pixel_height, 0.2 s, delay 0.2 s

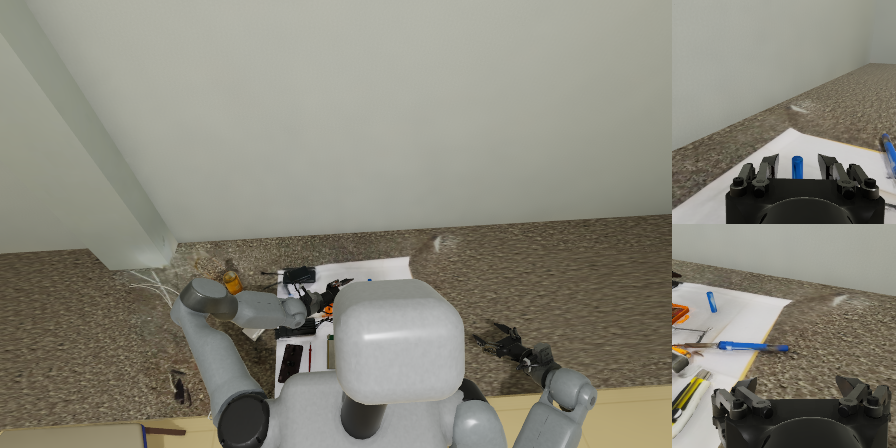R 469 1086 456, -32 58 75, 91 -3 41, 89. L 46 1136 666, 78 26 57, 59 1 -81, 46. Camera 1248, -2 76 65, 100 3 0

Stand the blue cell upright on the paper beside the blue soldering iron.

done
